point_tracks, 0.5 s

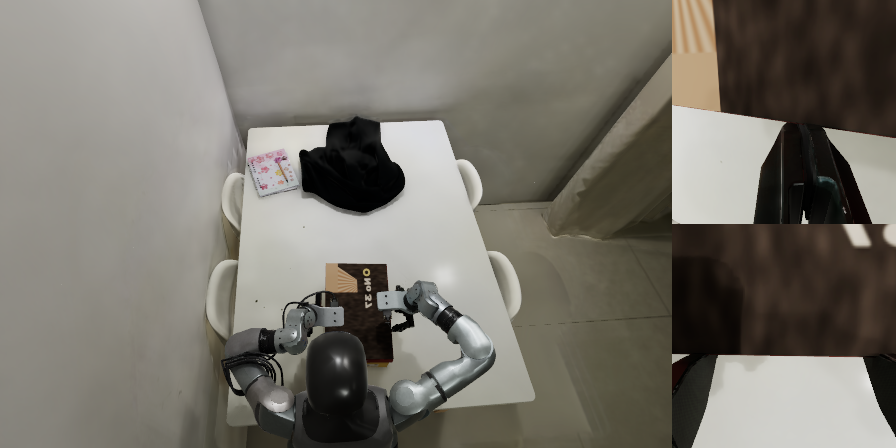R 164 262 1075, -36 52 78, 0 -83 56, 82. L -38 253 1084, 32 9 94, 0 100 -9, 0. Camera 1164, 1 -54 -84
0: (414.2, 299.8, 0.982)
1: (394.0, 332.2, 1.047)
2: (391.2, 298.2, 1.104)
10: (306.5, 316.8, 0.971)
11: (322.8, 314.3, 1.083)
12: (322.9, 307.3, 1.085)

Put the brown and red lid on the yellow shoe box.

0: (410.6, 301.8, 0.992)
1: (389.5, 333.5, 1.056)
2: (385.7, 299.5, 1.111)
10: (311.2, 319.0, 0.975)
11: (328.3, 315.4, 1.086)
12: (328.7, 308.5, 1.087)
